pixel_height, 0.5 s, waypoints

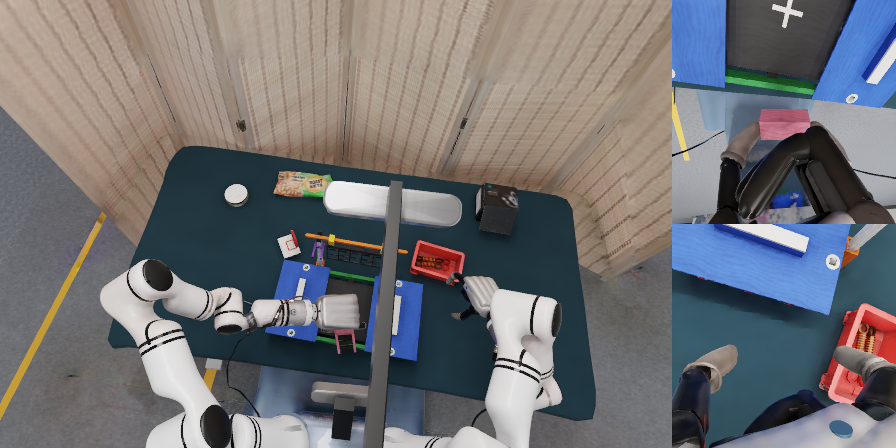R 328 1043 329, -39 91 13, -7 -17 98, 75, tips 13 81 137, 5 146 152, -8 77 94, -25 82 78, -43 75 77. L 39 1036 251, 14 93 -34, 99 -12 7, 47, tips 22 90 125, 44 129 144, 34 76 79, 51 74 70, 61 80 51. Camera 1205, 2 89 46, 100 -2 0

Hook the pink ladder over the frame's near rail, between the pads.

R453299163500500500506t500501499i500500500 L342337121508517510453t500500500i500500500
